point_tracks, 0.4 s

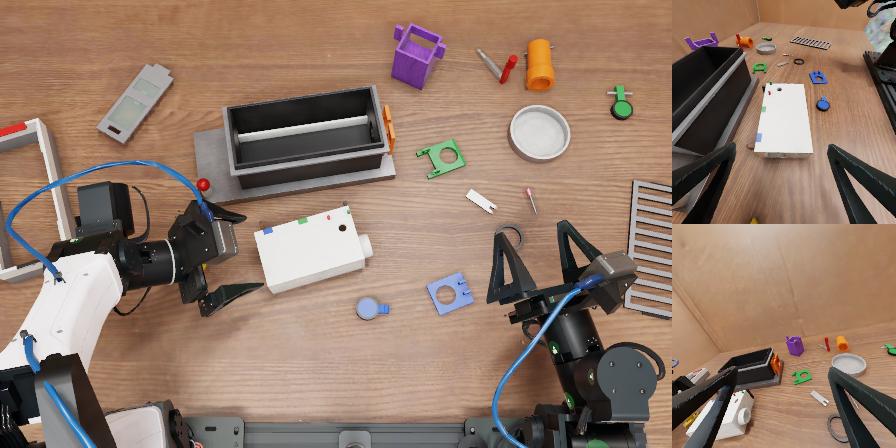R 234 16 718, -27 -92 27, 90 -15 41, 93. L -122 39 820, 83 -8 55, 28 91 -29, 93. Camera 895, 1 -31 -95
0: (572.4, 336.2, 0.686)
1: (496.2, 245.0, 0.695)
2: (570.0, 230.0, 0.741)
10: (156.9, 263.1, 0.754)
11: (255.6, 292.5, 0.803)
12: (235.6, 214.7, 0.836)

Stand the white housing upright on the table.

10: (168.0, 264.5, 0.771)
11: (264.4, 293.2, 0.818)
12: (244.5, 216.8, 0.852)
